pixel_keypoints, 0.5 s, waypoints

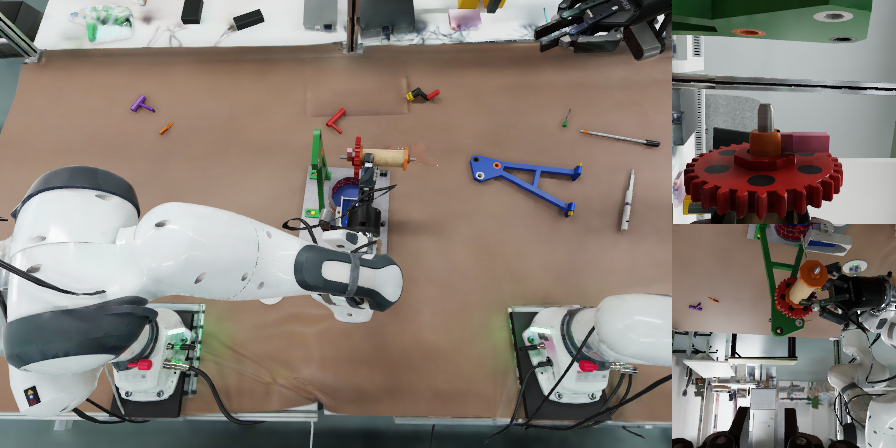R 355 -315 560, -89 27 35, 16 93 -32, 23. L 77 -142 763, 10 -97 21, -8 -22 -97, 36. Camera 930, -3 -33 -94

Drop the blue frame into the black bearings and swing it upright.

R794168500703206501714239499 L520477528525401546525406500
